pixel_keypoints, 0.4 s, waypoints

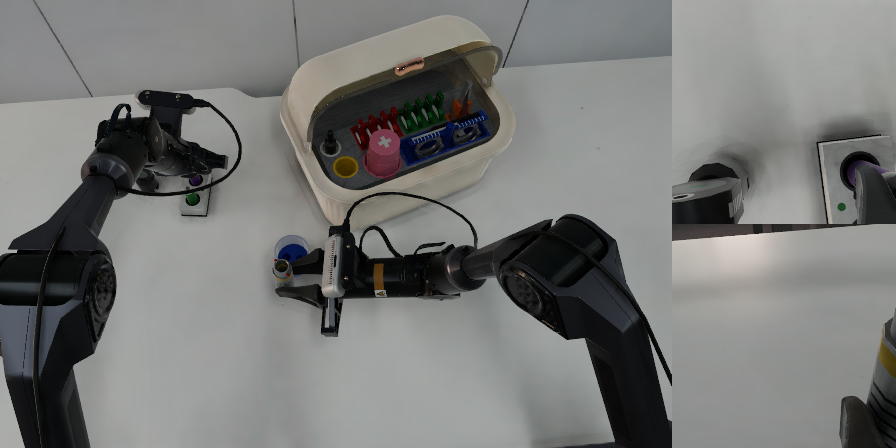R -73 84 865, -96 6 27, 7 -89 44, 29. L -243 -100 949, 5 2 100, 99 11 -5, 16. Camera 896, 0 -44 -90

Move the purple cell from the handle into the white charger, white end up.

R529580500450602503453567497 L328394505364411504345408504
